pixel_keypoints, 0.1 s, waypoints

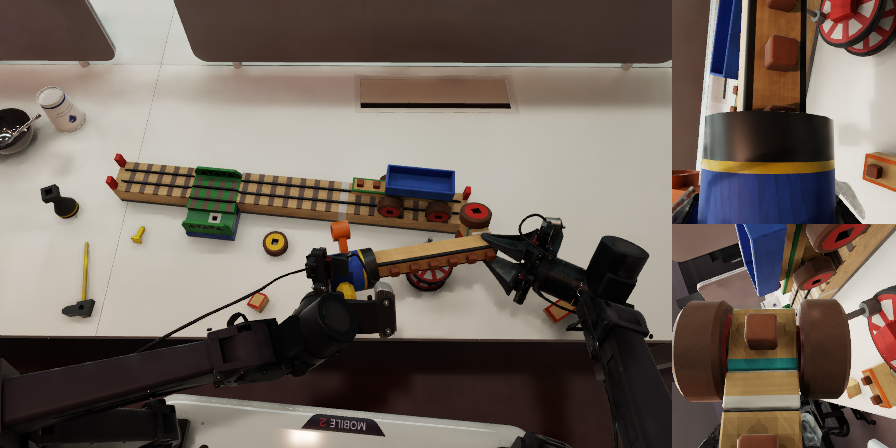R 248 38 747, -78 -40 48, 2 75 66, 31. L 15 81 703, 39 -42 82, 9 90 42, 64. Camera 878, 0 -44 -90

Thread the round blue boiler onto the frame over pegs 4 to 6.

R721586499648531514646544486 L483647491521598477518562501
